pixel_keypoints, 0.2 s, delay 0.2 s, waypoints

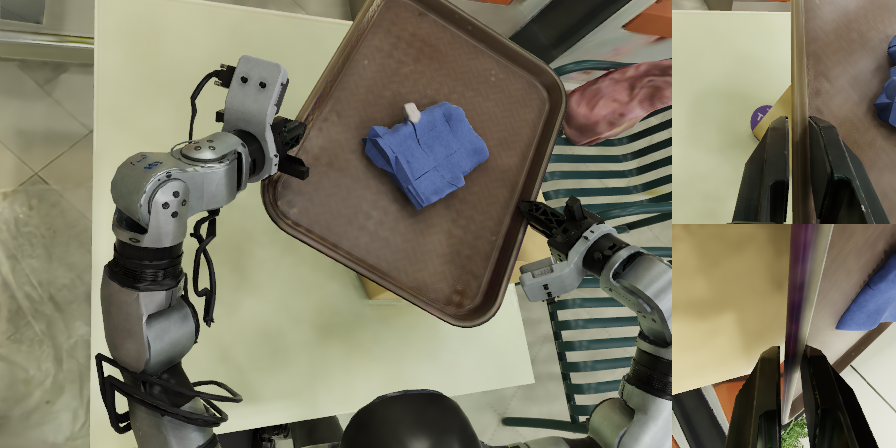R 247 -20 659, -48 -48 73, -47 -56 -68, 9. L -47 -113 597, 42 -41 81, 89 34 -30, 10. Camera 870, 35 -28 -89

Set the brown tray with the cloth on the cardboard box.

R793567500710495492709481501 L427403511486366518472359512
